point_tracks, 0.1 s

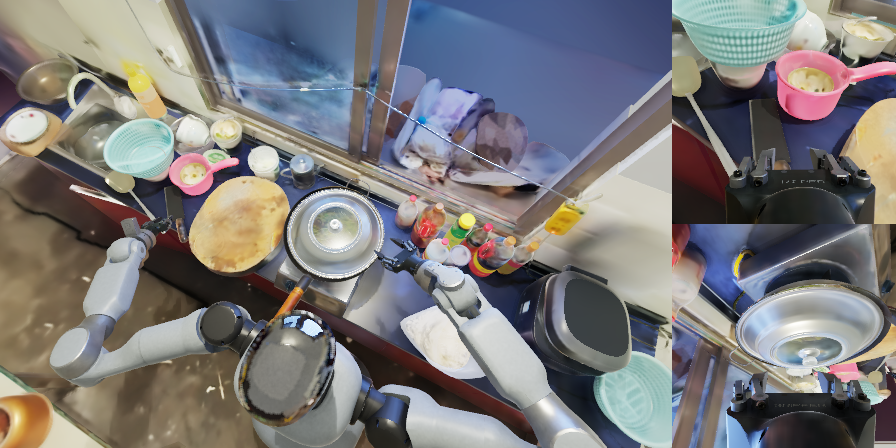R 144 66 1041, -46 -32 83, -80 55 -24, 61. L -667 -26 1360, -3 -41 91, 99 -16 -3, 43. Camera 1365, 0 -42 -91
0: (409.5, 262.3, 0.942)
1: (394.2, 238.5, 1.051)
2: (373.6, 253.5, 1.031)
10: (152.4, 230.3, 1.251)
11: (173.9, 216.1, 1.359)
12: (158.4, 218.6, 1.361)

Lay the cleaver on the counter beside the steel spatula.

done
